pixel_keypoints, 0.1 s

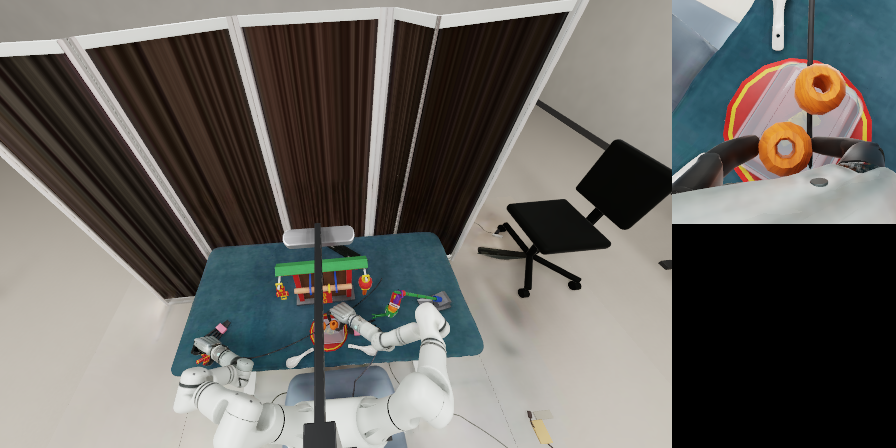R -10 458 1187, -38 82 44, -58 -58 58, 39, tips 1 100 115, -9 131 138, -14 82 80, -29 82 69, -48 84 66. L -570 582 1133, -31 84 44, -68 -52 52, 54, tips -3 89 121, 13 134 140, 14 82 76, 29 81 63, 47 85 58. Camera 1255, -4 -69 -73

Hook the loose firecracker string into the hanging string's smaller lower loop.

R508624500503660496493640503t500500501i500500500 L372671496369693489372701511t500500500i500499500m500500500
